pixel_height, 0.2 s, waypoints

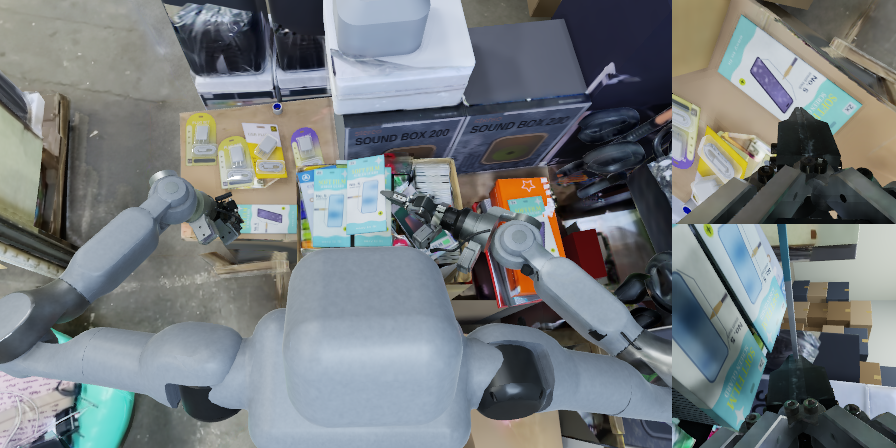R 102 976 400, -84 26 48, -27 -96 5, 3. L -249 1178 406, 30 94 17, -81 34 -47, 0. Camera 1316, 0 95 32, 100 0 0

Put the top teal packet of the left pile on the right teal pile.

R383197336508500496497 L242222137500500500500
